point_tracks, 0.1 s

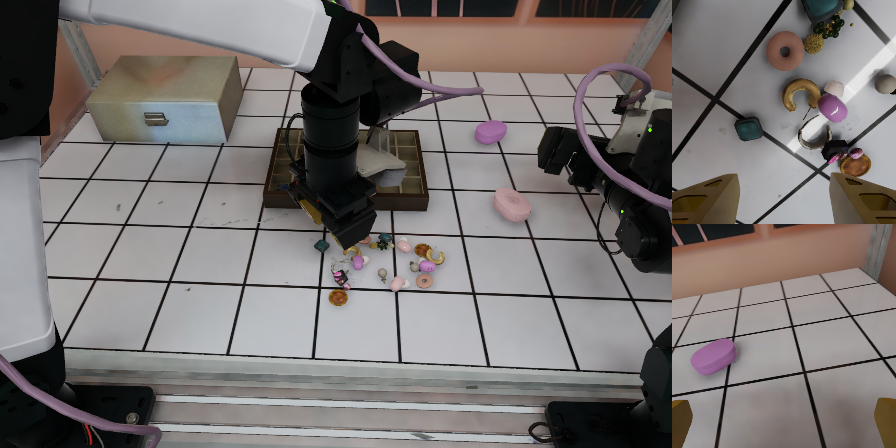R 360 -110 610, 14 -54 83, 98 19 -4, 93. L -5 4 554, 1 69 73, 62 57 -54, 40. Camera 468, -1 -69 -72
0: (627.4, 185.6, 0.511)
1: (551.8, 138.1, 0.613)
2: (632.4, 153.1, 0.608)
10: (331.0, 151.0, 0.466)
11: (347.2, 240.9, 0.537)
12: (318.2, 214.0, 0.570)

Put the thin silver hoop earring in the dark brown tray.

0: (627.3, 185.7, 0.511)
1: (551.9, 138.1, 0.613)
2: (632.4, 153.1, 0.608)
10: (336.2, 153.3, 0.453)
11: (355.5, 243.3, 0.526)
12: (320.1, 218.7, 0.555)
